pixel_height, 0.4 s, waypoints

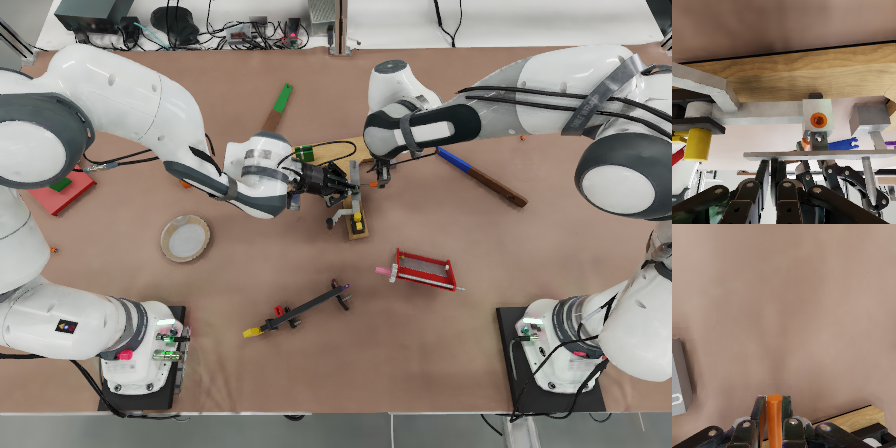R 120 867 455, 4 96 -27, 5 -27 -96, 13. L 41 828 414, 86 51 2, -3 2 100, 7. Camera 934, -1 94 35, 100 1 0

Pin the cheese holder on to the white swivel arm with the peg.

R374182067500500500487 L354189106500500500494
